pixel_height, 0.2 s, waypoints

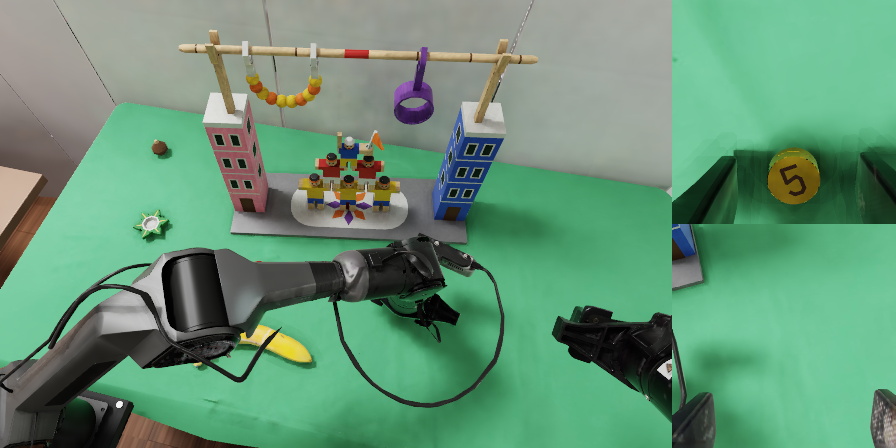R 301 469 145, 18 78 60, 95 2 -31, 67. L 112 706 258, 7 99 15, 89 1 -46, 50. Camera 724, 0 86 51, 100 0 0

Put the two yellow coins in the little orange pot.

R615328255500500500501 L402303014500498499499
